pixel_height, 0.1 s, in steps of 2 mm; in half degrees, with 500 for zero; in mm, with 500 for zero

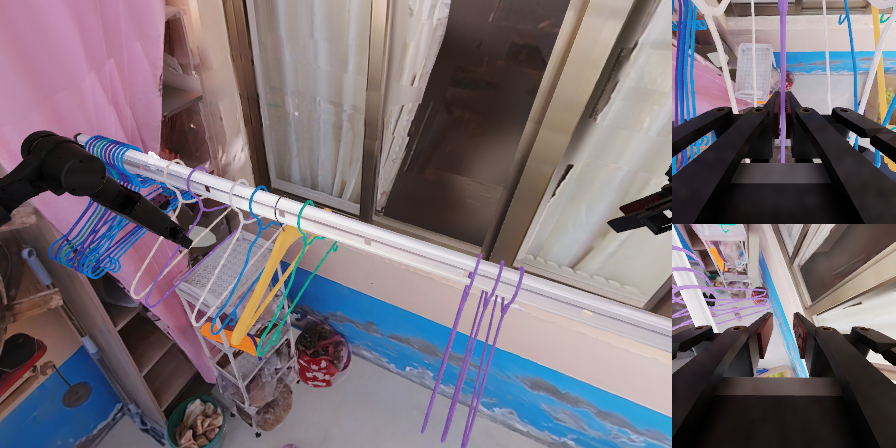R 454 421 464, -14 84 53, 72 -28 63, 26. L -337 637 623, 20 90 39, 88 0 -47, 5. Camera 2086, 0 68 73, 100 0 0

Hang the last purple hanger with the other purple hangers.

R627217833500500500501 L178238735489498506495
